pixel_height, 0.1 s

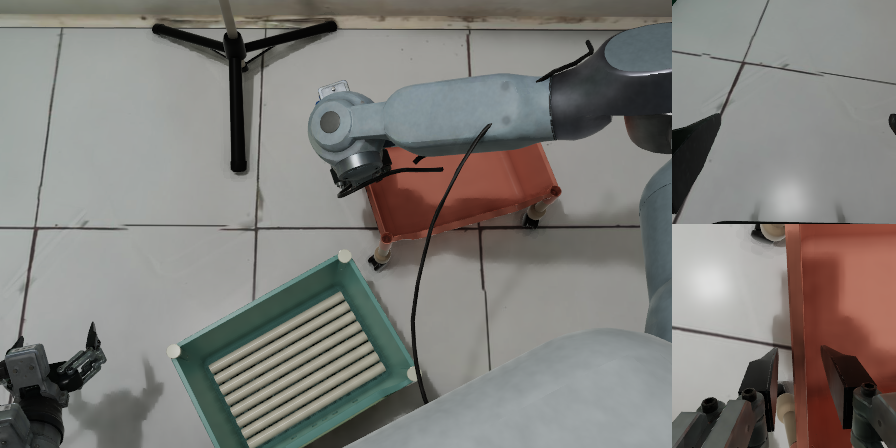R 51 1048 390, 13 98 12, 95 -16 28, 30. L -405 976 134, -17 60 78, 98 1 21, 101. Camera 1197, 0 96 29, 100 0 0

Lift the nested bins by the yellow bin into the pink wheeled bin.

R367181150501500500501
